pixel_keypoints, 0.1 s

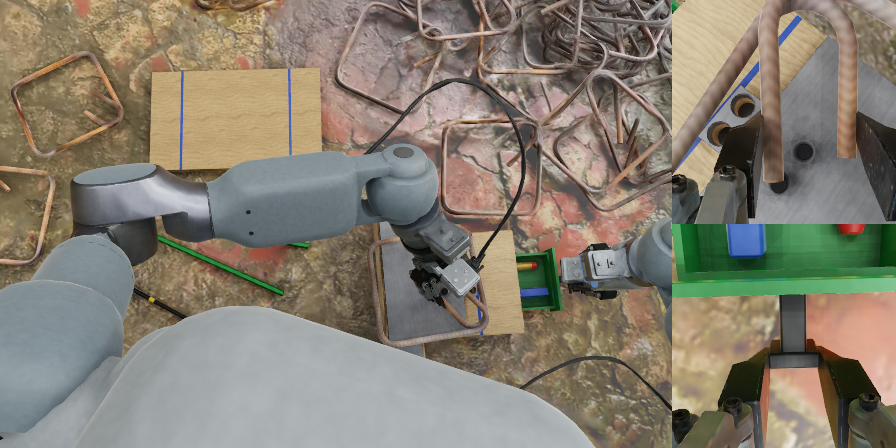R 430 98 1134, -10 19 98, -8 -98 18, 24. L 193 118 1034, 37 58 73, -75 65 -13, 44. Camera 1174, 0 -18 -98

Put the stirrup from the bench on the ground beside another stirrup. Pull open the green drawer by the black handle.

R800566501765587503763570499 L601546492616612494625600489
